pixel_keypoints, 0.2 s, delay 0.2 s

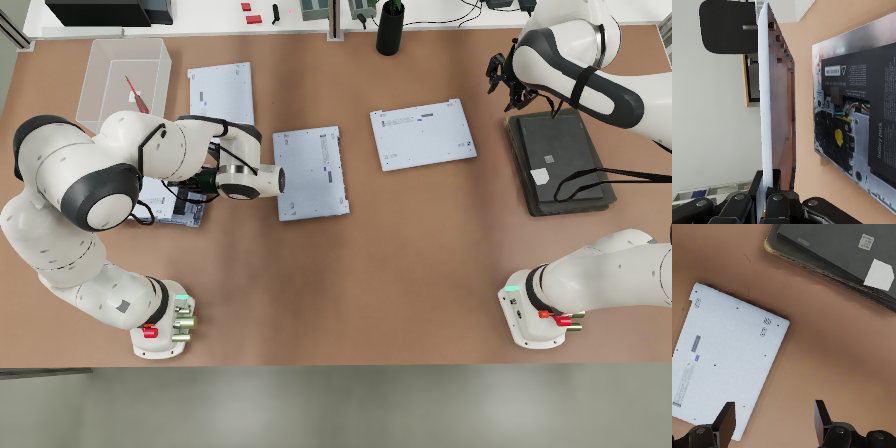R 417 -317 1022, 1 31 95, 55 80 -26, 62. L -473 -116 1163, -95 2 31, 30 34 89, 9. Camera 1221, -1 -31 -95

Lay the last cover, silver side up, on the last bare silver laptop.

R682267500653300499672330501 L382438536349440528346437534
